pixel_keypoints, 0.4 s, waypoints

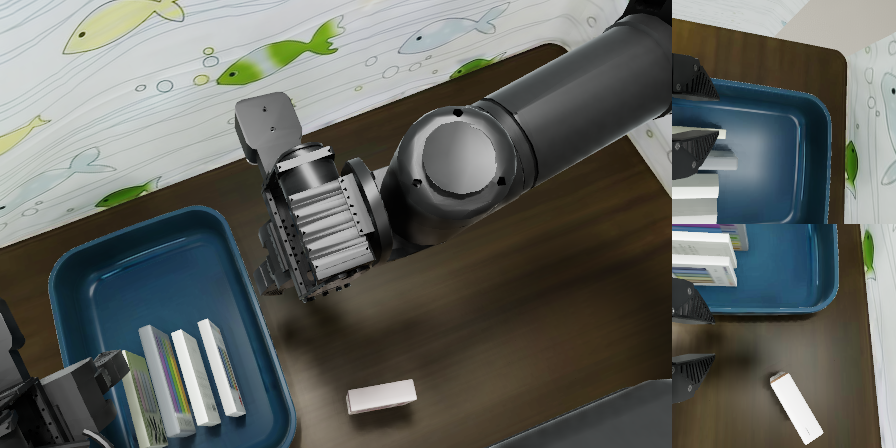R -50 60 629, -19 29 94, 91 -30 28, 29. L -269 163 602, -24 4 97, 89 -40 23, 29. Camera 766, 0 -35 -94

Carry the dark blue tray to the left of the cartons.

R566459431509525442552503446 L329614493331587487283619465
